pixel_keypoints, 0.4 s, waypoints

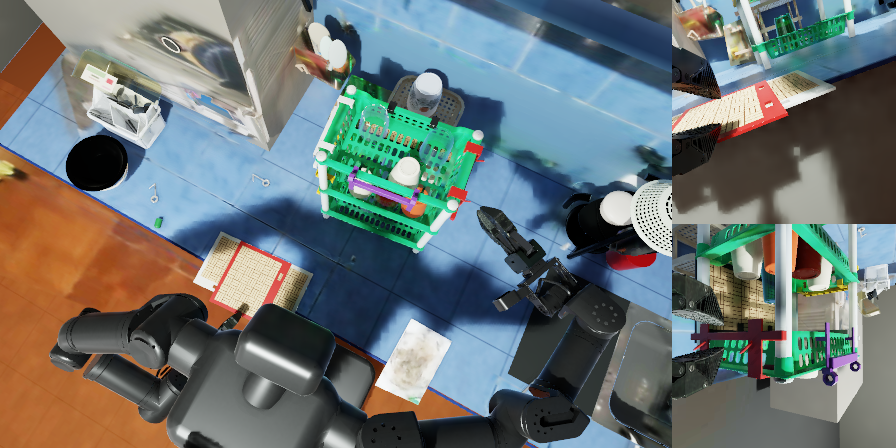R 348 -32 1055, -61 -76 22, -1 -28 -96, 25. L -303 280 1368, 52 -61 60, -47 38 80, 27. Camera 1435, 0 -27 -96

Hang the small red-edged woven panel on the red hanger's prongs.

R681538502642484504649475497 L375703547395649517393648518
